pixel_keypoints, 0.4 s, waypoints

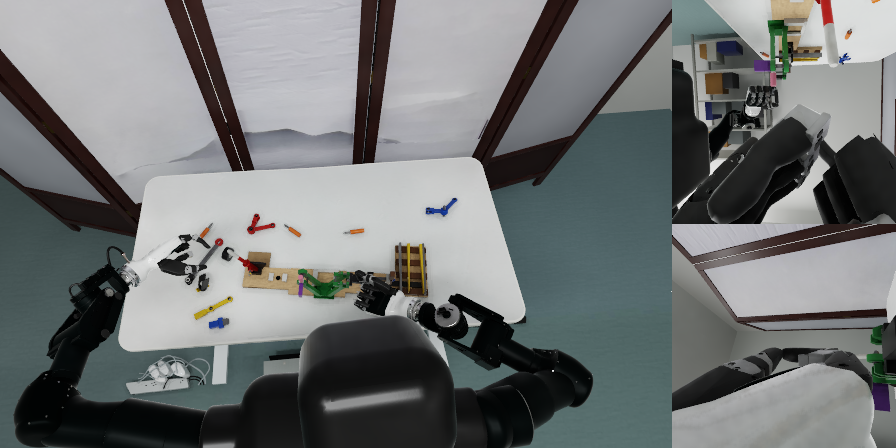R 50 119 1001, -65 -76 3, -35 33 88, 0, tips -17 147 182, -14 171 188, -25 143 149, -46 148 144, -68 151 138. L -326 83 994, 97 14 22, 3 -90 44, 45, tips 44 112 190, 43 192 193, 49 130 149, 69 135 140, 89 138 130. Camera 1143, 0 -47 -88

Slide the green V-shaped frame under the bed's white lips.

R541639487516576505512581501i500500500 L321544506374533507369573502t500501500i500499500
